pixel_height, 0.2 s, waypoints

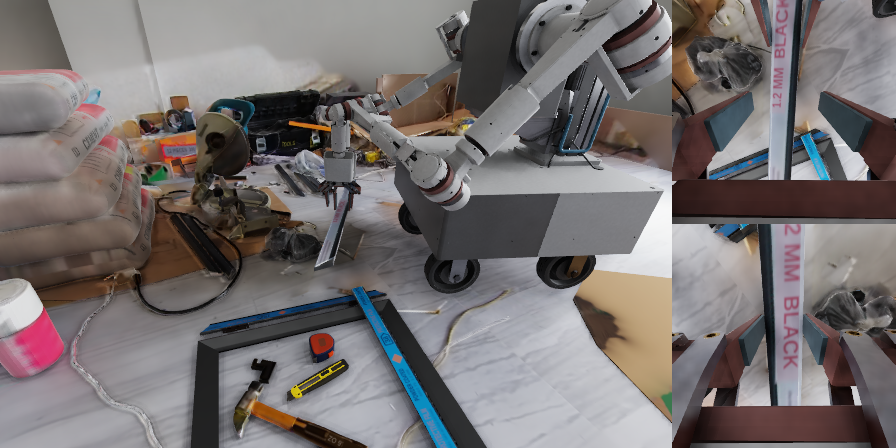R 25 525 1065, -2 98 -21, -98 2 18, 42. L 14 474 974, 2 97 26, 99 1 -12, 70. Camera 733, 0 49 87, 100 0 0

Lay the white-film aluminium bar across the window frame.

R342207215502493502458 L340205259500500500499
